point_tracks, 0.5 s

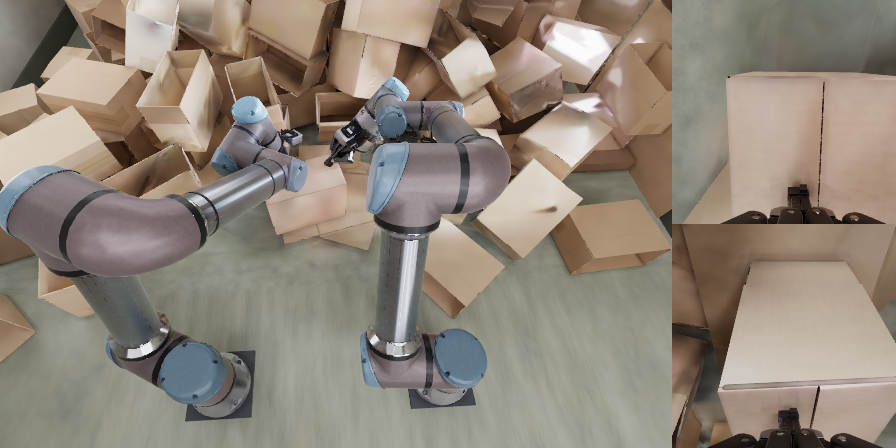R -22 -197 1140, -63 57 54, 30 81 -50, 0. L -144 -132 1104, 21 45 87, -31 -81 49, 0. Camera 1119, -1 -52 -86
0: (353.4, 136.8, 1.076)
1: (328.2, 160.6, 1.145)
2: (330.0, 165.1, 1.135)
10: (275.8, 158.2, 1.000)
11: (288.9, 179.2, 1.109)
12: (290.5, 184.2, 1.099)

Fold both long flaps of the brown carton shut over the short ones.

0: (357.3, 135.0, 1.062)
1: (329.8, 154.6, 1.142)
2: (335.3, 168.3, 1.112)
10: (272.8, 158.4, 0.984)
11: (284.8, 174.7, 1.103)
12: (289.4, 189.5, 1.074)
